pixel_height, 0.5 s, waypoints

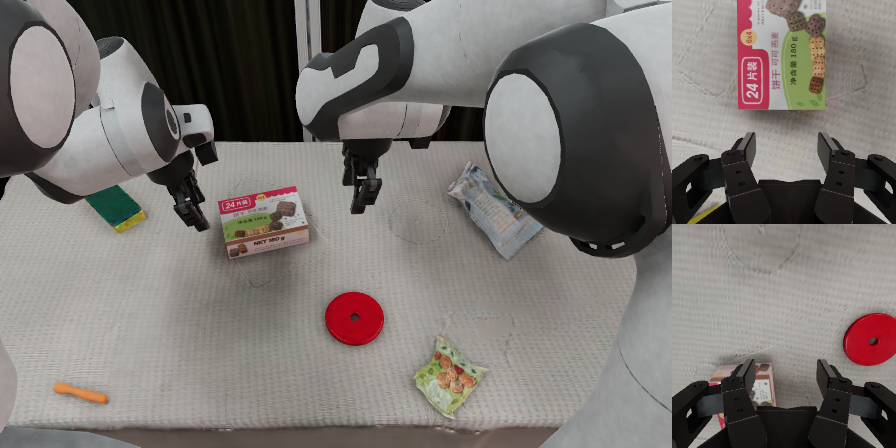R 29 689 630, -14 99 -3, 20 -1 -98, 55. L -231 738 635, 20 98 4, 27 -1 -96, 55. Camera 837, 0 77 63, 100 0 0

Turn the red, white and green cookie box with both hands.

R326188107499495506499 L201209095501500499501
